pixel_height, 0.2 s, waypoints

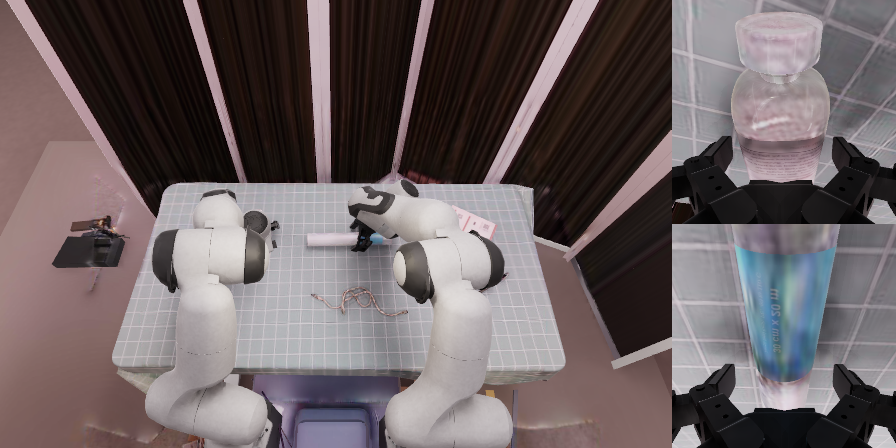R 66 1230 710, -47 88 -1, 3 0 -100, 85. L -271 1229 737, -15 88 44, -95 0 -32, 85. Camera 1259, 0 85 53, 100 0 0

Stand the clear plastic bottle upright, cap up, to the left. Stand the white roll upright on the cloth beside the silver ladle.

R353238030500500500501 L259231028500500500500
